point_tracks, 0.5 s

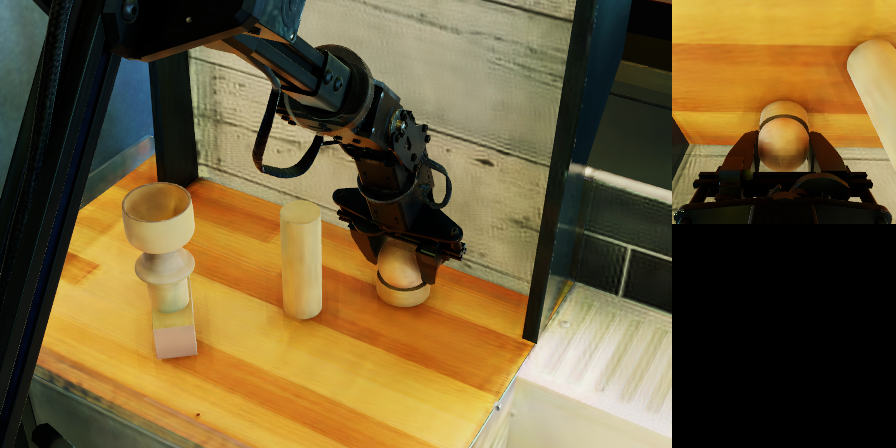R 53 21 780, 20 53 82, -86 -30 40, 40. Camera 524, 0 -80 -61
0: (379.4, 160.1, 0.682)
1: (442.7, 265.0, 0.768)
2: (371.3, 240.3, 0.793)

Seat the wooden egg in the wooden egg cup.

0: (387.6, 166.8, 0.672)
1: (446.7, 267.4, 0.762)
2: (382.7, 244.2, 0.784)
